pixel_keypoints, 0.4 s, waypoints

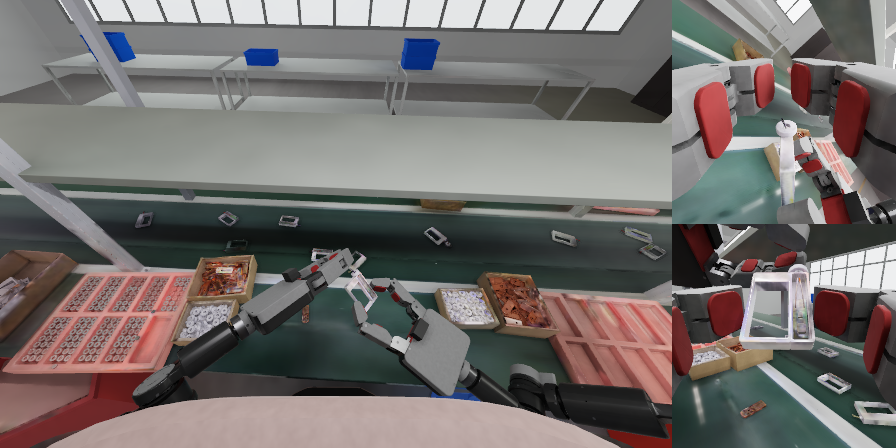R 67 175 579, -78 -56 29, 61 -56 56, 33. L 24 81 583, 72 -40 56, 55 -17 -82, 21. Base. Camera 801, 1 -68 -73

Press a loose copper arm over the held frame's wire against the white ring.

R566649500521611505530593496 L473584500513546505506547494 B489489478
